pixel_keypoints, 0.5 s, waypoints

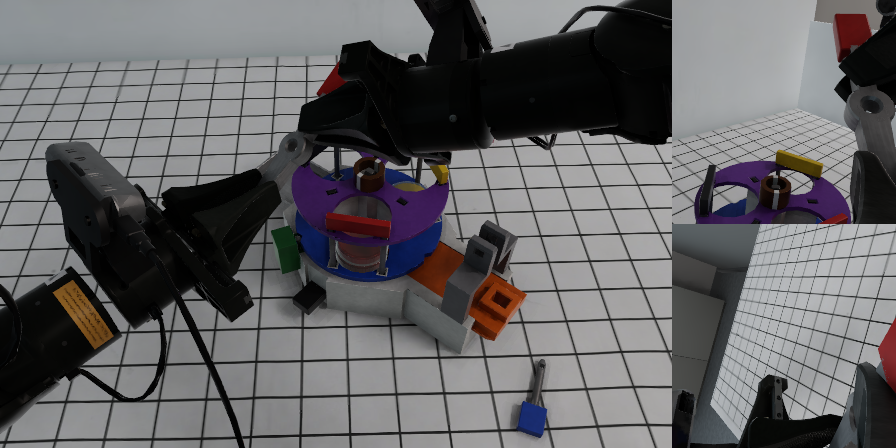R -14 -77 447, -86 0 52, 49 29 82, 12. L -57 -24 444, 74 -56 38, 66 49 -57, 12. Camera 581, -2 -63 -77

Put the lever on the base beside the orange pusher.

R702314474526329486538347465 L274608489433479484399439499
